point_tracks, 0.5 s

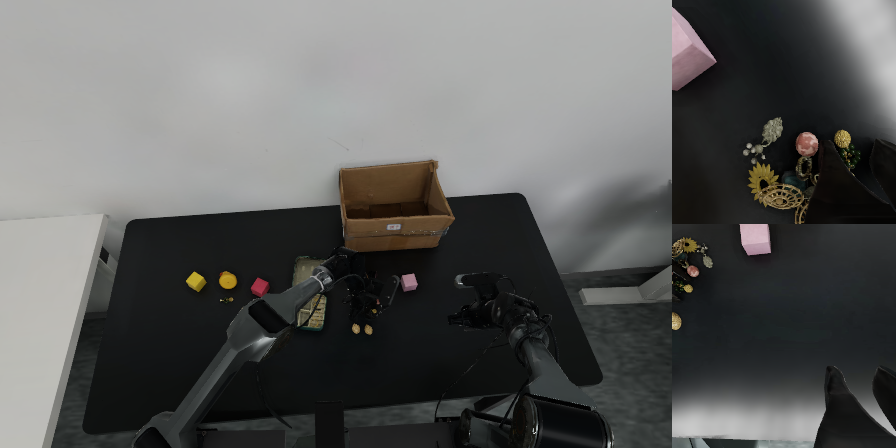R 311 217 939, -4 28 96, 99 -8 6, 26. L 92 229 1093, 29 65 70, -41 75 -52, 29. Camera 1050, 1 -55 -83
0: (492.0, 314.6, 0.824)
1: (461.0, 319.1, 0.937)
2: (480.5, 317.2, 0.940)
10: (359.1, 284.8, 1.008)
11: (366.8, 317.1, 1.080)
12: (373.4, 301.6, 1.105)

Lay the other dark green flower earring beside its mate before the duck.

0: (491.9, 314.6, 0.823)
1: (461.2, 319.1, 0.937)
2: (480.3, 317.2, 0.940)
10: (359.5, 285.2, 1.009)
11: (367.3, 316.5, 1.082)
12: (373.3, 302.6, 1.105)
